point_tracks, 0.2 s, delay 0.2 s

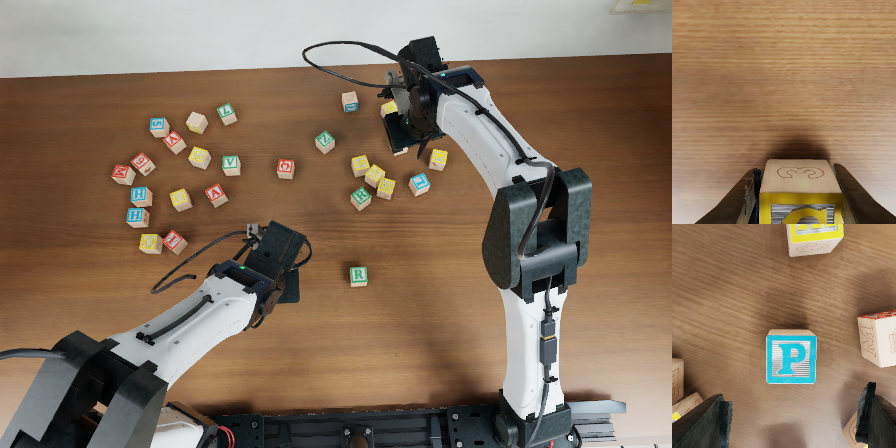R 136 -171 837, -9 7 99, 95 -30 11, 57. L -109 104 792, -2 6 100, 100 -5 2, 29. Camera 793, -1 -36 -93
0: (423.5, 117.7, 0.718)
1: (387.2, 142.5, 0.833)
2: (423.5, 131.5, 0.841)
10: (268.1, 285.2, 0.672)
11: (290.3, 279.2, 0.792)
12: (263.7, 280.6, 0.791)

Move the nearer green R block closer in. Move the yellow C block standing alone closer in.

0: (420.6, 117.7, 0.734)
1: (384.6, 140.0, 0.849)
2: (420.6, 129.1, 0.857)
10: (267.5, 285.0, 0.670)
11: (294.0, 278.6, 0.790)
12: (259.4, 280.4, 0.789)
